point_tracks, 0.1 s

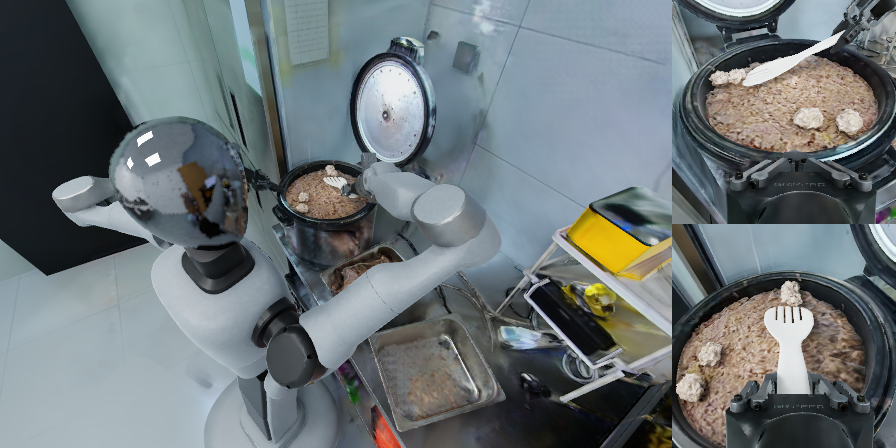R 38 -111 1073, -28 3 96, 96 -7 28, 34. L -205 -127 1127, 79 33 52, 14 72 -68, 0. Camera 1019, 0 -69 -73
0: (358.3, 188.6, 0.958)
1: (339.5, 193.6, 1.065)
2: (353.5, 193.0, 1.080)
10: (252.8, 177.8, 1.065)
11: (282.2, 192.5, 1.120)
12: (282.1, 189.1, 1.134)

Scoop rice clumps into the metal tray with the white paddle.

0: (358.5, 188.7, 0.956)
1: (344.1, 193.5, 1.068)
2: (349.3, 193.3, 1.074)
10: (252.6, 178.7, 1.068)
11: (281.7, 193.7, 1.124)
12: (281.6, 190.3, 1.138)
